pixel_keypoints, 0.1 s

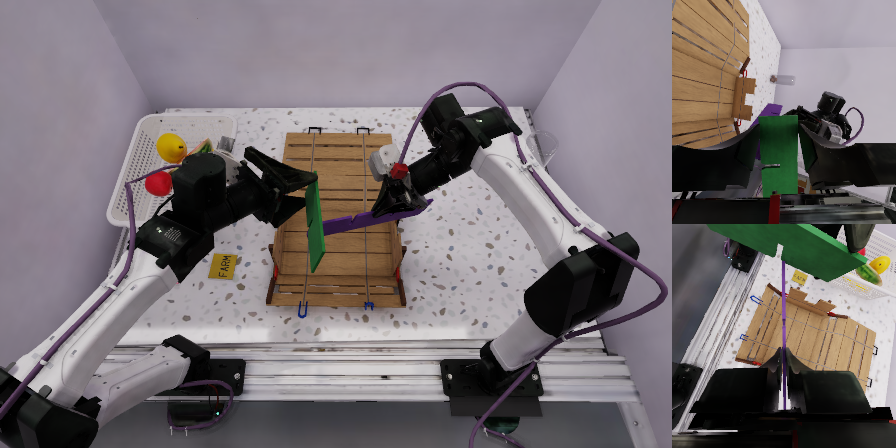R 75 -26 711, -82 45 36, -33 -88 35, 5. L -59 -63 681, 65 -43 63, 31 -61 -73, 61. Camera 850, 0 -50 -87

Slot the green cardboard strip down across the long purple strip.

R581437510528496505523483503 L415487484474419474466455470
